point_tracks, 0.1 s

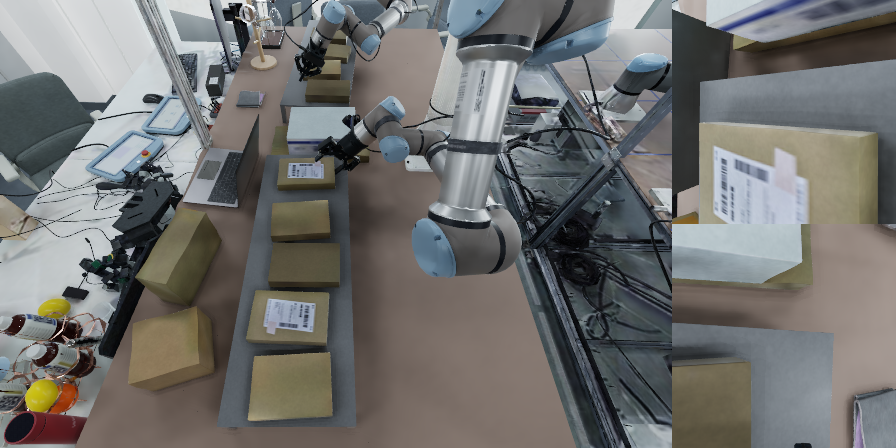R -154 -644 1368, -49 48 72, -87 -32 -38, 0. L -38 -202 1088, -68 44 58, 73 37 57, 88. Camera 918, 0 -58 -81
0: (313.2, 54.4, 1.281)
1: (303.3, 79.4, 1.372)
2: (299.1, 77.1, 1.364)
10: (349.4, 146.4, 1.019)
11: (336.4, 173.6, 1.119)
12: (313.5, 159.0, 1.057)

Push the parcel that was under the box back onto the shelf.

10: (347.0, 146.0, 1.018)
11: (334.2, 173.2, 1.119)
12: (311.1, 158.6, 1.057)
